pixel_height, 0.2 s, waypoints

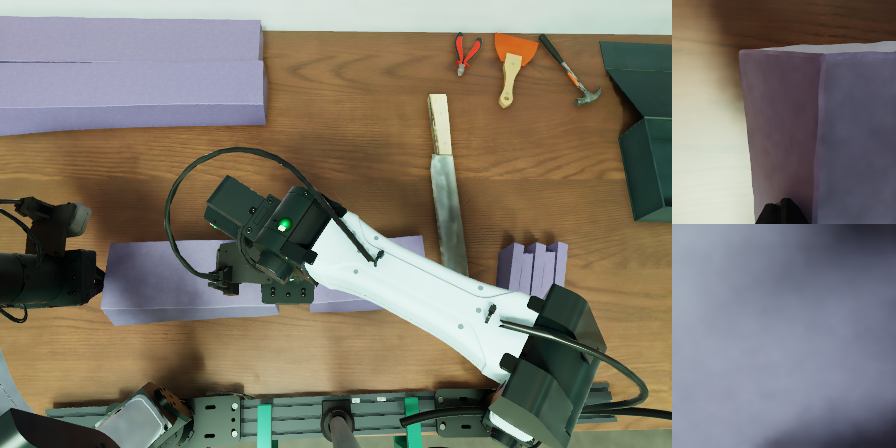R -51 645 138, -9 100 0, -1 0 100, 23. L -308 631 126, 26 95 17, 96 -27 2, 0. Camera 785, 3 95 32, 100 -4 0

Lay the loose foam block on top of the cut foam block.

R306273153499494507499 L132277158500495492500
